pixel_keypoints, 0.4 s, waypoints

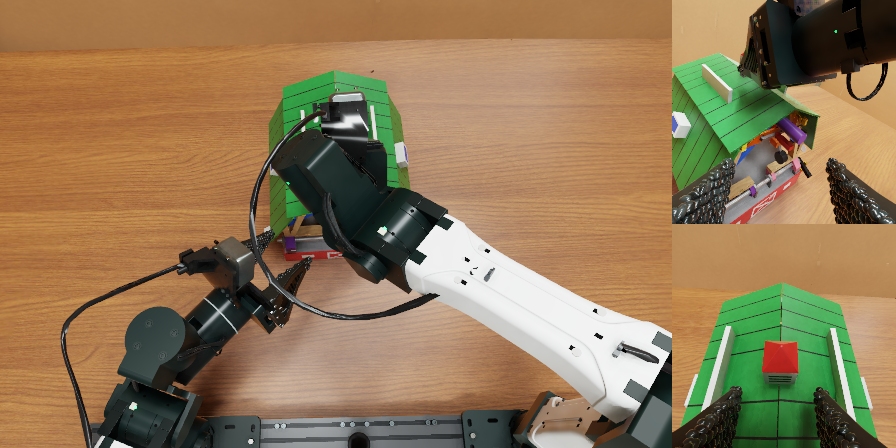R 6 -107 609, -4 -61 79, 100 -8 -1, 43. L -65 35 576, 65 -68 34, 74 50 -45, 59. Camera 789, 0 -35 -94

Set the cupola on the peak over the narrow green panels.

R515476433480392436534388441 L379644499473566497428515501
